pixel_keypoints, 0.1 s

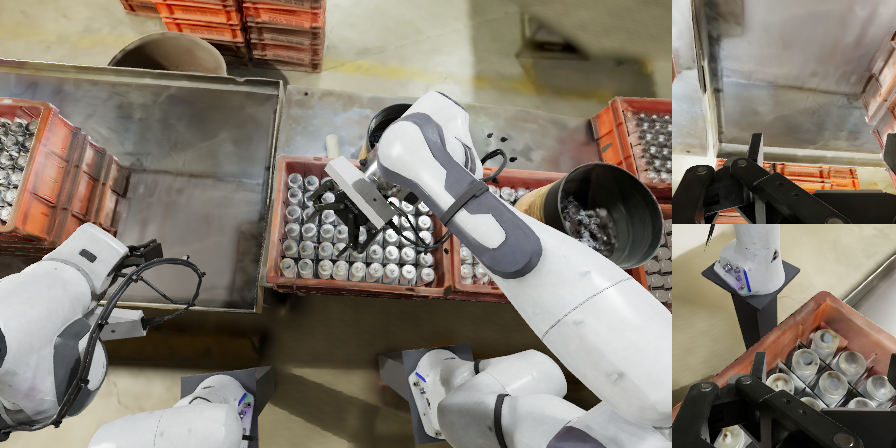R -27 32 714, -60 66 45, -66 -73 18, 88. L -385 42 662, -11 -22 97, -99 8 -9, 88. Camera 1027, 5 -28 -96

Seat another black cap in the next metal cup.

done
